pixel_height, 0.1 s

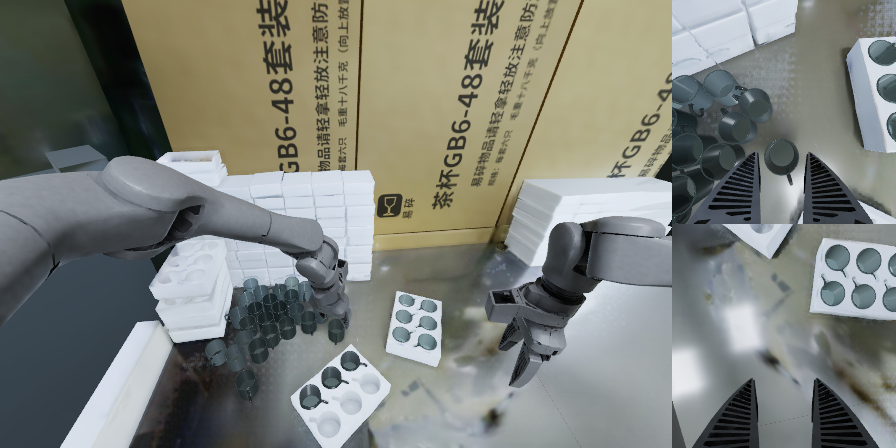R 387 595 335, 0 100 1, 22 -1 98, 74. L -3 694 525, 11 96 26, 92 0 -40, 62. Base. Camera 778, 0 55 84, 100 0 0

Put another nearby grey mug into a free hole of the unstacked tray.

R510364182500500500499 L336320081500499500501
